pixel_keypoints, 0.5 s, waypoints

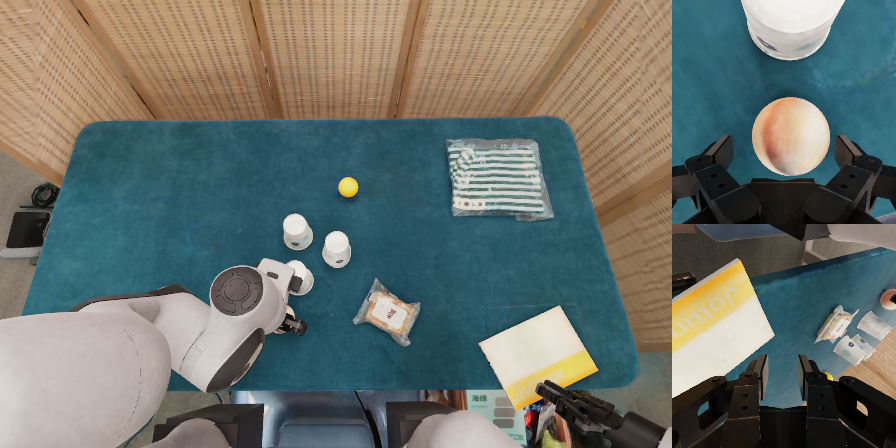R 398 309 668, -58 -23 78, -78 -11 -61, 26. L -131 210 789, 0 37 93, 94 31 -13, 85. Camera 851, -1 -37 -93

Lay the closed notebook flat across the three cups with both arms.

R778873629712800567719805545 L430632500461655501420632500
